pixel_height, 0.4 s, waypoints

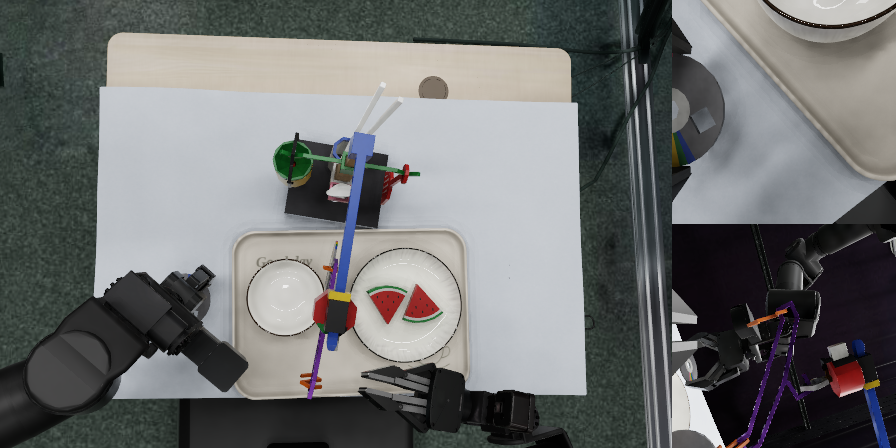R 107 714 -173, -95 -18 27, 22 28 94, 13. L -162 820 -70, -1 100 -1, -66 -1 -75, 80. Camera 867, 8 100 6, 100 -8 0

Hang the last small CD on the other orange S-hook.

R373384153500500500501 L211319095473477461483
